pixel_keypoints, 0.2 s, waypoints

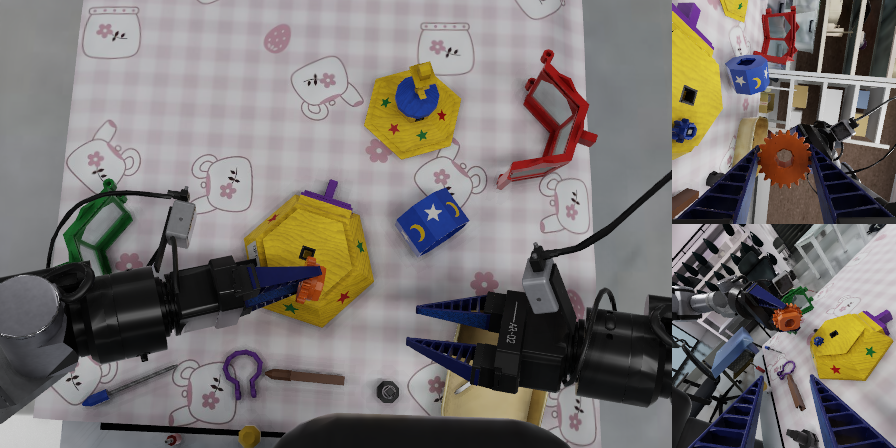R 89 107 806, -96 -17 24, 29 -58 76, 48. L -30 57 824, 93 -23 27, 19 -32 -93, 51. Camera 968, 0 -21 -98

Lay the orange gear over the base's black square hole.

R694693506573695498586622500 L375646510484592520483603475
